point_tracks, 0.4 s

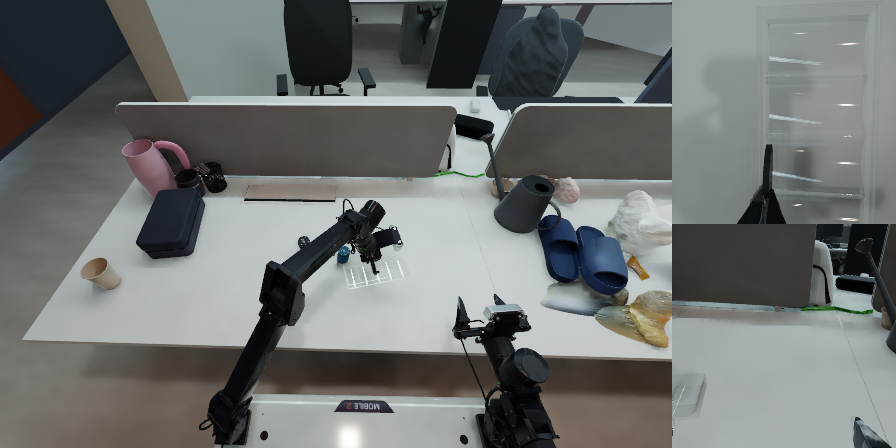R 353 190 718, -6 -74 67, 100 -8 0, 88. L 118 102 914, 34 45 83, 19 83 -52, 2. Camera 844, -1 -64 -77
0: (499.7, 350.5, 0.637)
1: (456.8, 302.2, 0.717)
2: (500.1, 298.8, 0.718)
10: (363.6, 241.3, 0.815)
11: (374.3, 259.5, 0.909)
12: (372.5, 253.3, 0.920)

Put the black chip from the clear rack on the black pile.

10: (362.0, 235.2, 0.766)
11: (370.2, 252.1, 0.867)
12: (368.8, 246.0, 0.876)
